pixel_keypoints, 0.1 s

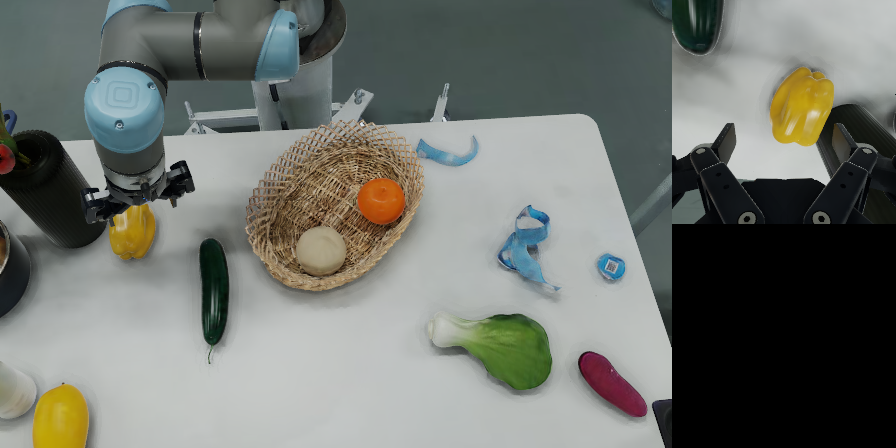R -286 -19 882, -23 34 91, -88 32 -34, 87. Camera 858, 1 -47 -88

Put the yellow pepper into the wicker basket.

R297463546331484541263523537
